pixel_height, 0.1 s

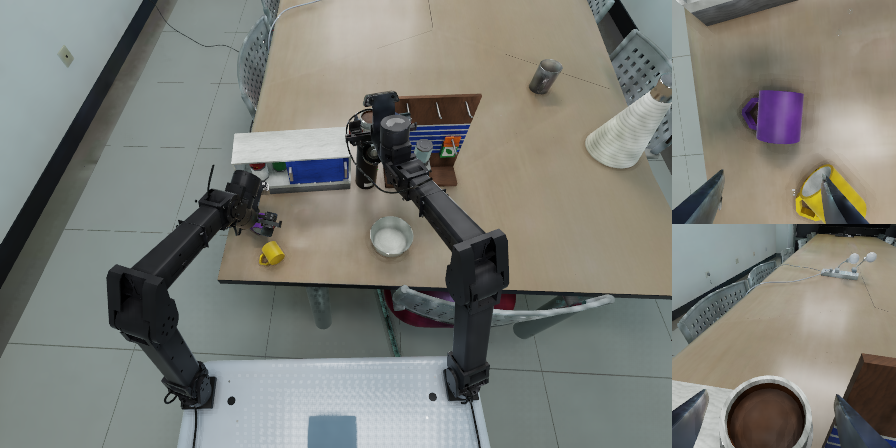R 80 644 687, -19 20 96, 98 1 19, 80. L -236 823 481, -1 92 38, 97 10 -20, 63. Camera 921, -2 87 50, 100 2 0

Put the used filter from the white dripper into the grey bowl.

R373118271499500499499 L255224096499501500501
